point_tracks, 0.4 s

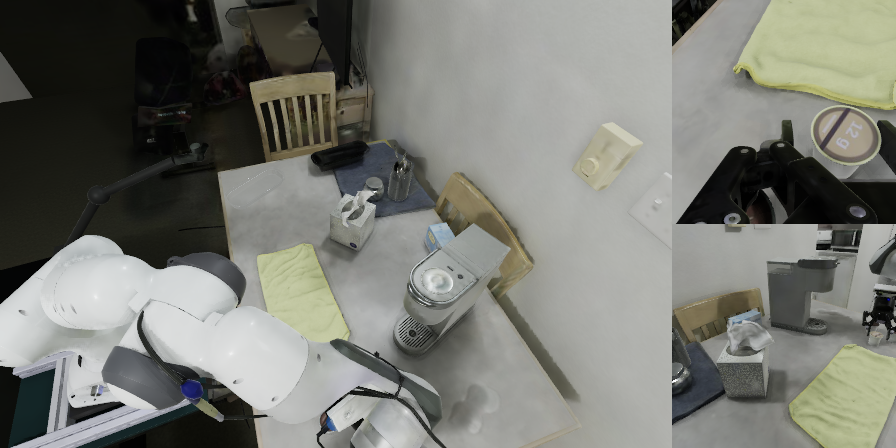R 3 395 861, -49 -15 86, 81 -45 38, 64. Camera 954, 0 -65 -76
0: (364.0, 412.7, 0.758)
1: (323.3, 393.6, 0.845)
2: (350.6, 372.6, 0.877)

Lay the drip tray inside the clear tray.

0: (371.2, 419.1, 0.735)
1: (328.5, 398.7, 0.822)
2: (356.5, 376.9, 0.854)
